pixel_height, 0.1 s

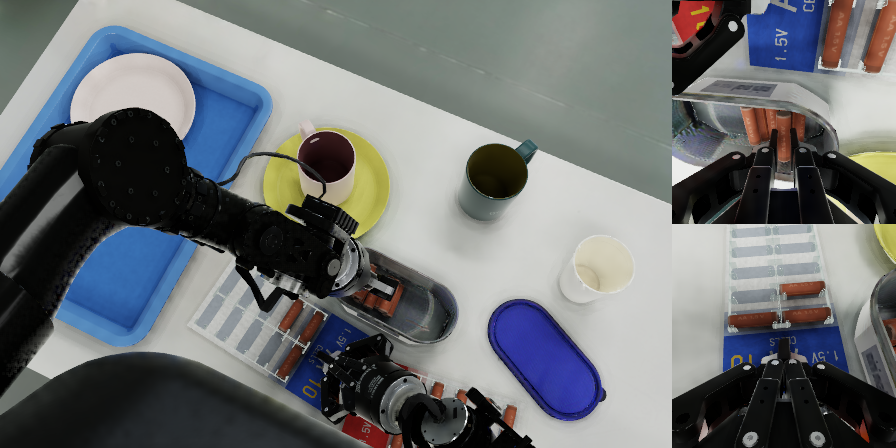R -13 982 148, -56 71 43, 61 0 80, 0. L 37 956 251, 28 95 11, -86 19 47, 13. Camera 1000, 0 95 33, 100 0 0

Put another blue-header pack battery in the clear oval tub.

R326360017500500500501 L363278048500500500511
